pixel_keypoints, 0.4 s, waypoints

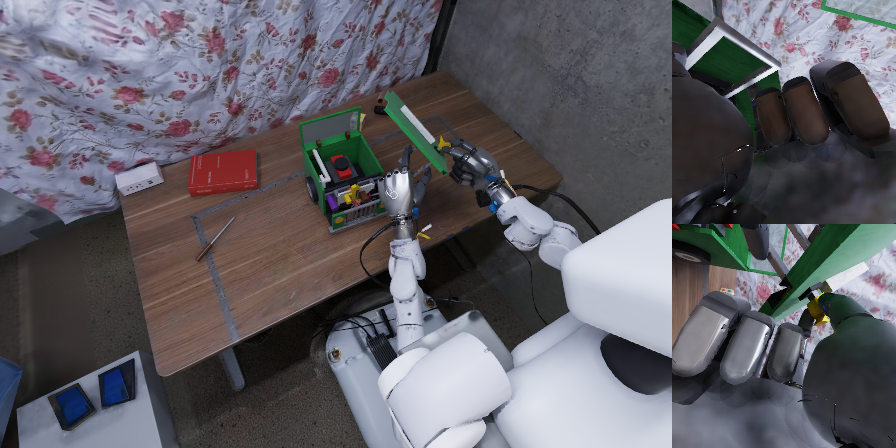R 282 -202 858, -94 -32 12, -25 42 -87, 9, tips -57 -152 228, -58 -171 227, -25 -142 141, -5 -144 132, 11 -151 128. L 217 -167 892, 37 -65 66, -71 -66 -24, 63, tips -78 128 218, -82 207 221, -35 149 126, -22 154 116, -3 163 109. Camera 963, 0 -51 -86

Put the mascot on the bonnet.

R651409506605387501605389510t500500500l500500500 L569446501575400506585416495t500500500i500500500
